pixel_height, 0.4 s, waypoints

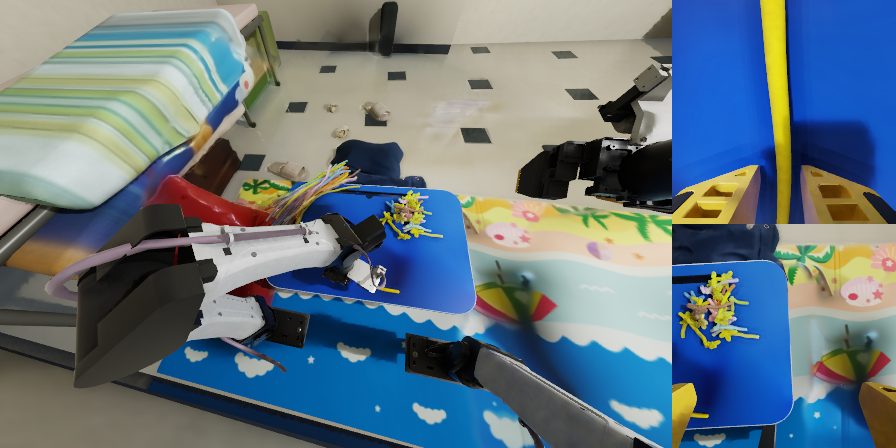R 321 252 173, 8 89 44, 98 1 -20, 94. L -24 546 126, -1 100 0, -46 0 -89, 22. Camera 562, -8 89 45, 100 8 0

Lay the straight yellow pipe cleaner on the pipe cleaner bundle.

R567188311 L344271015500500500495
